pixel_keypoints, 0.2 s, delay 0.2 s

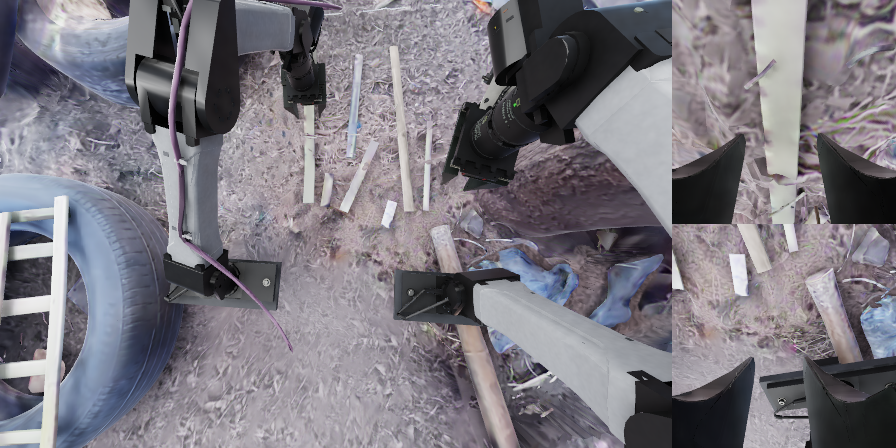R 201 -75 419, 9 3 100, 95 29 -9, 36. L -74 -298 671, 3 -1 100, 100 -4 -3, 55. Camera 639, -4 -16 -99

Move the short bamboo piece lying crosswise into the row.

R659401500603426500639441499 L465304509487338508457340508
